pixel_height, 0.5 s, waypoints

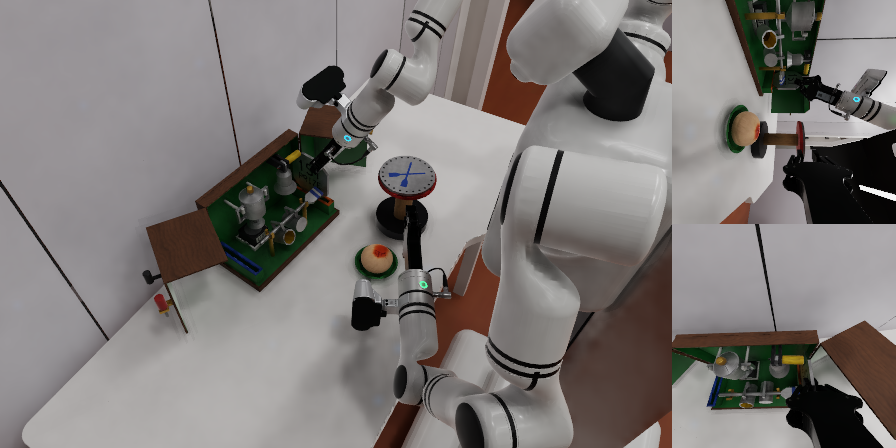R -39 722 780, -41 86 31, 60 0 80, 6. L 136 714 635, 4 0 100, 1 -100 0, 23. Camera 849, 0 76 66, 100 0 0

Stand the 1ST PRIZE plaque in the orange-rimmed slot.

R316170119500500500494 L410217136500500500499
